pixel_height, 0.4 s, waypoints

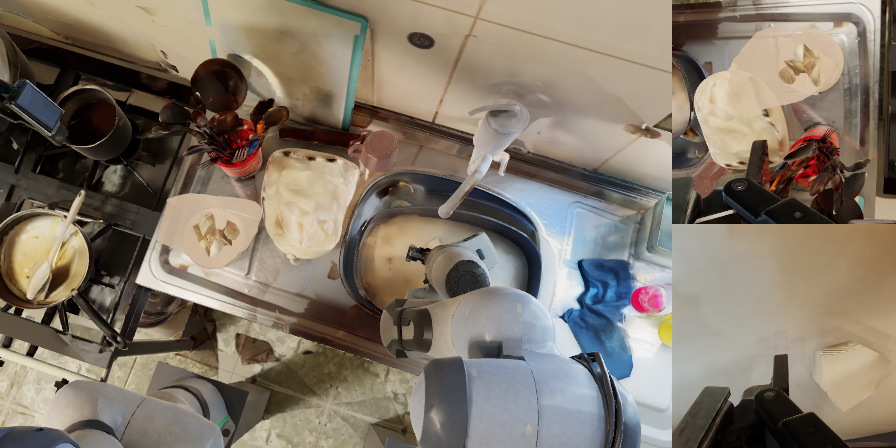R 210 1223 212, 2 96 28, -96 -6 28, 63. L -370 674 272, 19 97 -16, -93 24 30, 88. Camera 1368, 0 97 23, 100 0 0

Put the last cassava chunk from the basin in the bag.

R433253130501502500501 L035132694
